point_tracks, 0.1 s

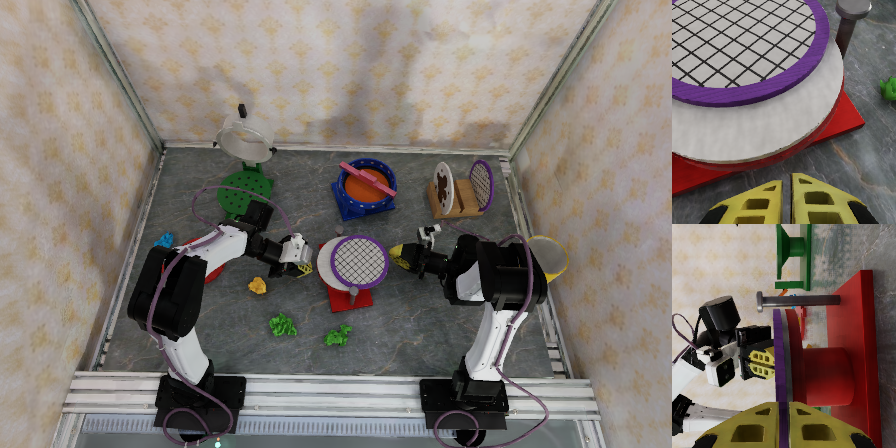R 145 77 1010, -96 -22 18, 5 51 86, 0. L -68 117 991, 79 41 45, -16 86 -49, 0. Camera 995, 2 -50 -87
0: (438.4, 264.5, 0.988)
1: (392.2, 252.0, 1.001)
2: (391.6, 255.4, 1.018)
10: (268.5, 252.1, 0.936)
11: (308.7, 273.4, 0.986)
12: (310.2, 266.2, 0.996)

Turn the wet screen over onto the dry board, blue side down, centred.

0: (430.6, 265.6, 0.986)
1: (384.9, 251.7, 1.002)
2: (384.4, 255.2, 1.019)
10: (268.5, 252.1, 0.936)
11: (308.8, 273.4, 0.986)
12: (310.3, 266.2, 0.995)
